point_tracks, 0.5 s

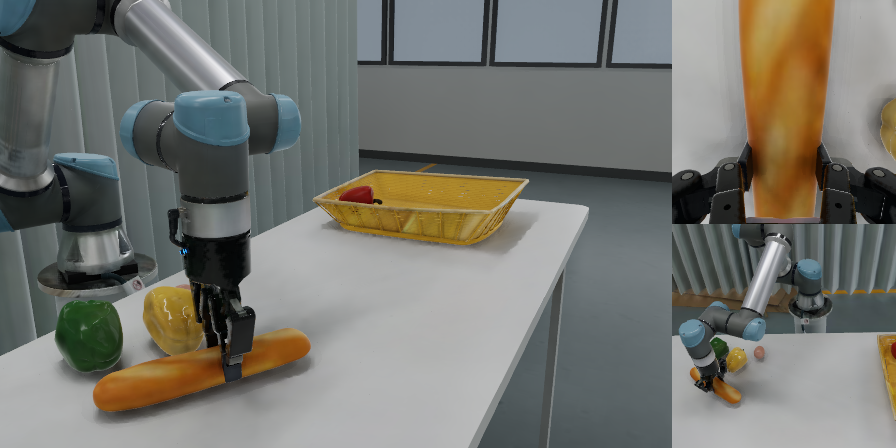R -134 165 773, 0 95 30, -51 -26 82, 47. Camera 393, 0 -96 -27
0: (218.5, 268.5, 0.737)
1: (234.4, 374.9, 0.746)
2: (213.5, 350.6, 0.801)

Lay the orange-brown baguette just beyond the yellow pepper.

0: (218.7, 272.3, 0.740)
1: (237.8, 382.4, 0.740)
2: (210.7, 351.0, 0.810)
